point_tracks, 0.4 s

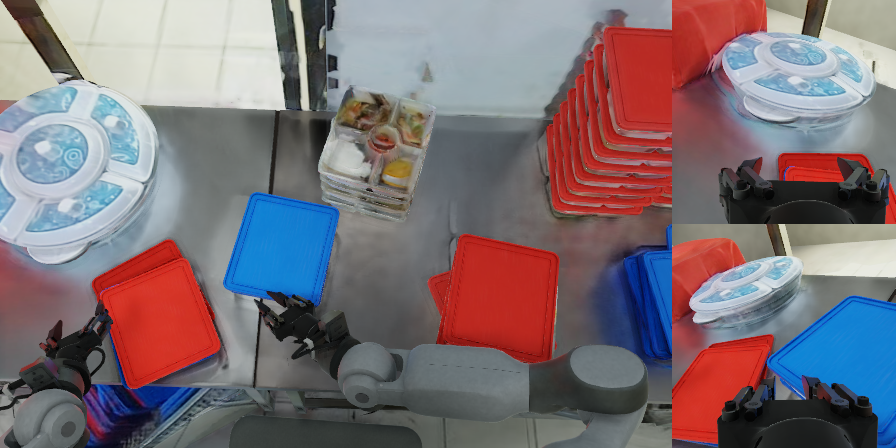R -143 147 1156, -65 -31 69, 74 -46 49, 32. L -486 169 1115, -25 -46 85, 89 -45 1, 86. Camera 1261, 0 -41 -91
0: (300.8, 324.4, 1.073)
1: (253.1, 305.3, 1.144)
2: (274.1, 291.7, 1.169)
10: (72.5, 353.5, 1.013)
11: (106.0, 299.8, 1.116)
12: (55.8, 325.2, 1.114)

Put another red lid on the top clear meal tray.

0: (270.7, 324.6, 1.092)
1: (223.2, 310.1, 1.159)
2: (242.6, 294.7, 1.184)
10: (72.5, 353.6, 1.013)
11: (106.0, 299.7, 1.116)
12: (55.7, 325.3, 1.114)
